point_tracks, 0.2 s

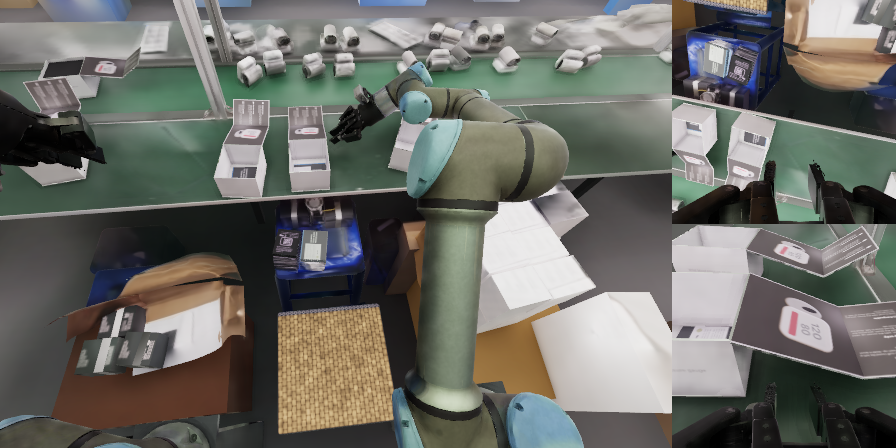R -4 -285 975, -78 39 49, -11 -85 51, 30. L -367 -98 438, 0 8 100, -96 27 -2, 29. Camera 737, 4 -52 -86
0: (365.5, 115.3, 0.917)
1: (335.5, 141.6, 0.962)
2: (333.9, 130.8, 0.988)
10: (-11.6, 122.2, 0.319)
11: (67.0, 160.9, 0.438)
12: (100.2, 152.0, 0.439)

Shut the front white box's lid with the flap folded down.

0: (365.6, 115.3, 0.917)
1: (335.5, 141.5, 0.962)
2: (333.9, 130.7, 0.988)
10: (50.7, 108.4, 0.363)
11: (115.6, 152.6, 0.483)
12: (142.3, 138.3, 0.481)
